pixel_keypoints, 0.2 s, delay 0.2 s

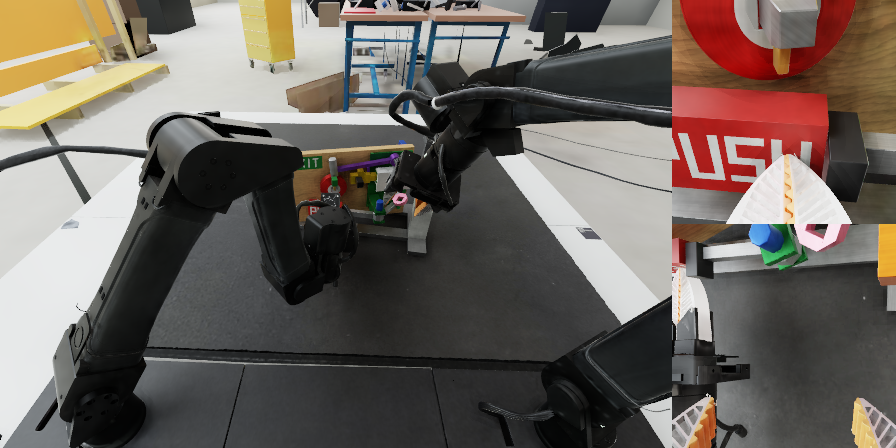R 121 -34 531, -26 44 86, 92 37 10, 56. L -4 -15 672, 9 -50 86, 100 4 -8, 0. Camera 487, 0 -76 -65

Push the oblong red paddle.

R606410500548458500588484500 L483544470496496474487496474
